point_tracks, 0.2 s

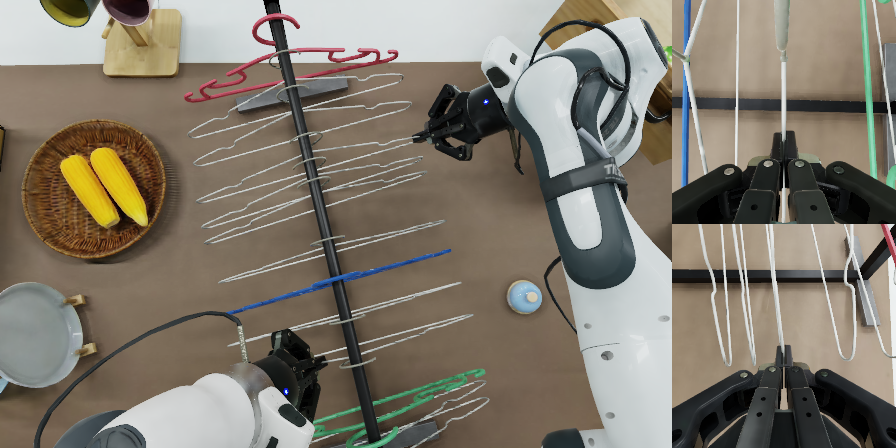R 149 -151 749, -64 17 75, -17 -98 8, 4. L -28 208 641, 43 4 90, 26 95 -16, 3. Camera 874, 0 -16 -99
0: (483.2, 112.4, 0.659)
1: (422.6, 143.9, 0.748)
2: (420.1, 130.8, 0.750)
10: (272.2, 388.0, 0.533)
11: (319.3, 371.1, 0.639)
12: (315.4, 355.3, 0.643)

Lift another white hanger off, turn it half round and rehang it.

0: (489.6, 108.0, 0.653)
1: (427.8, 141.4, 0.741)
2: (425.4, 130.3, 0.743)
10: (272.2, 388.0, 0.533)
11: (320.5, 376.0, 0.638)
12: (314.2, 350.5, 0.644)
